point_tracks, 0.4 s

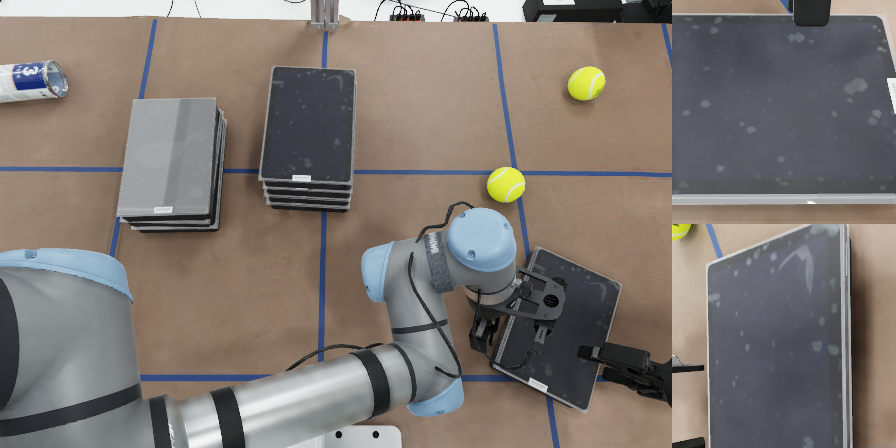R 423 229 717, -54 3 84, 71 55 44, 87. L 283 169 766, 35 50 80, -45 83 -32, 88. Camera 793, 2 -35 -94
0: (678.2, 382.2, 0.616)
1: (575.8, 348.4, 0.694)
2: (605.2, 375.0, 0.741)
10: (491.7, 294.6, 0.670)
11: (485.4, 347.4, 0.748)
12: (505.5, 292.6, 0.783)

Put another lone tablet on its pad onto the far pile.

0: (663.8, 378.8, 0.632)
1: (565.3, 346.1, 0.710)
2: (594.9, 372.5, 0.756)
10: (495.4, 300.9, 0.684)
11: (488.8, 352.2, 0.762)
12: (508.6, 298.1, 0.796)
